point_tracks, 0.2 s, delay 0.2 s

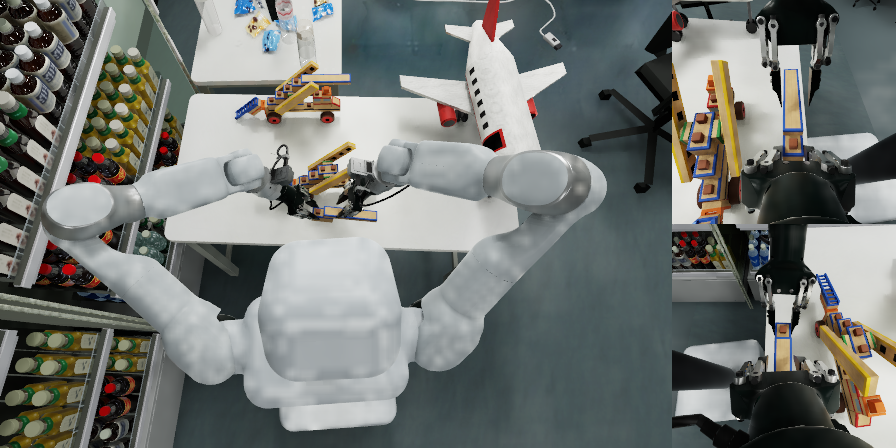R 7 -41 1101, -45 34 82, 2 -92 40, 41. L -56 -31 1141, 56 36 75, -5 92 -40, 31. Camera 1216, -1 -32 -95
0: (359.7, 192.4, 1.002)
1: (338.4, 219.4, 1.089)
2: (338.8, 200.1, 1.113)
10: (291.1, 197.0, 1.051)
11: (316.7, 221.4, 1.131)
12: (317.9, 205.7, 1.151)

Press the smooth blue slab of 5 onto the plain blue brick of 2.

0: (377.9, 185.8, 0.977)
1: (354.5, 213.7, 1.064)
2: (354.7, 193.9, 1.088)
10: (291.1, 197.0, 1.051)
11: (317.0, 216.5, 1.137)
12: (317.5, 210.4, 1.145)
